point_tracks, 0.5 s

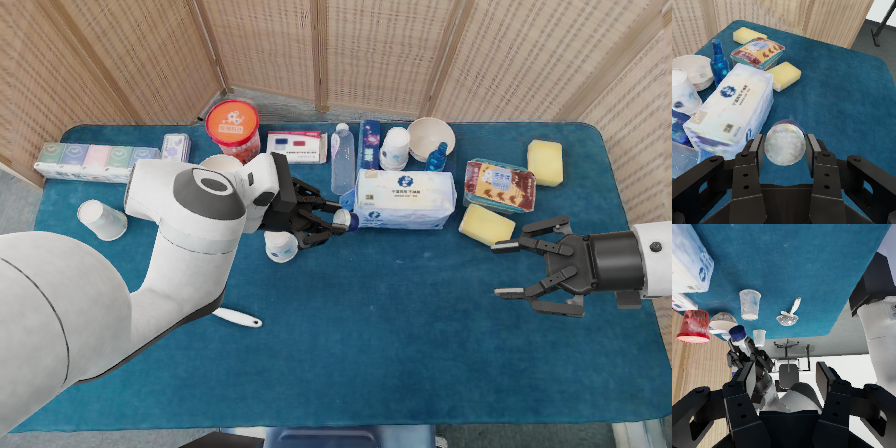R 243 66 565, -86 14 49, -7 92 -38, 55. L -2 -10 699, 80 12 58, 24 84 -50, 36. Camera 858, 1 -36 -93
0: (604.2, 262.5, 0.506)
1: (502.2, 245.4, 0.579)
2: (507.0, 295.6, 0.550)
10: (274.4, 208.7, 0.630)
11: (338.4, 231.5, 0.686)
12: (331.1, 205.5, 0.713)

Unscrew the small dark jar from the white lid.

0: (564.8, 234.9, 0.586)
1: (479.2, 213.5, 0.612)
2: (485.0, 259.7, 0.584)
10: (284.2, 223.8, 0.621)
11: (358.2, 231.6, 0.640)
12: (357.2, 220.3, 0.649)
